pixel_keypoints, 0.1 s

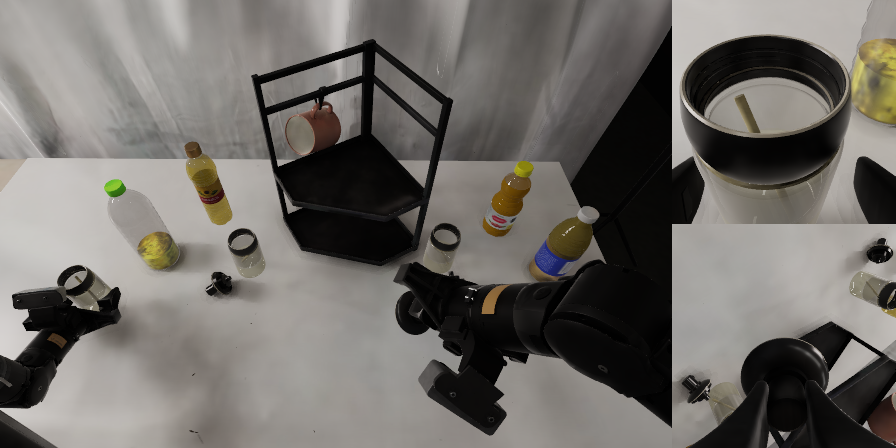R 110 108 459, -32 19 93, -81 -56 -17, 22. L -488 144 762, -5 -45 89, 100 -7 2, 88. Camera 717, -3 -62 -79

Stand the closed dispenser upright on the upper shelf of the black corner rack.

R661639500602645499578621501 L222666508286599507229606506
